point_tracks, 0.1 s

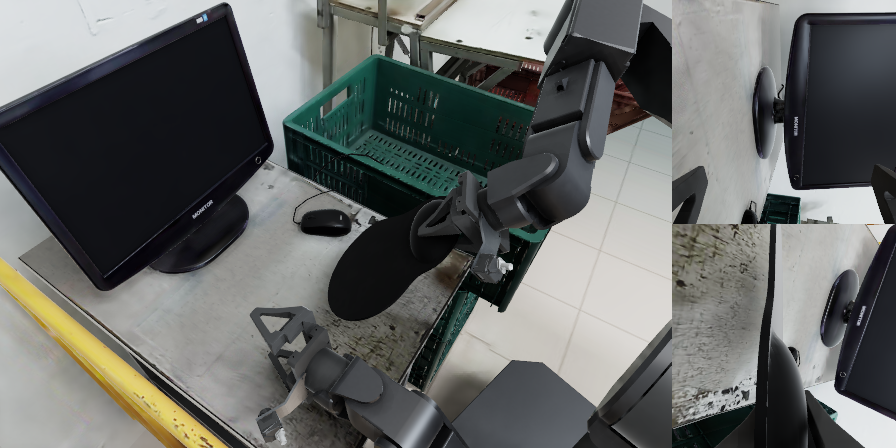R 132 14 608, -69 34 63, -68 -59 -44, 18. L -96 159 614, -80 -32 51, -14 -73 -67, 99. Camera 677, 0 -67 -75
0: (511.6, 202.2, 0.532)
1: (437.9, 241.6, 0.616)
2: (422.0, 226.0, 0.600)
10: (335.8, 379.4, 0.553)
11: (257.5, 311.4, 0.574)
12: (277.9, 358.5, 0.654)

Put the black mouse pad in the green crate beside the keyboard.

0: (520.0, 165.0, 0.524)
1: (440.2, 204.4, 0.606)
2: (431.9, 195.3, 0.597)
10: (335.8, 379.4, 0.553)
11: (257.5, 311.3, 0.574)
12: (277.9, 358.5, 0.655)
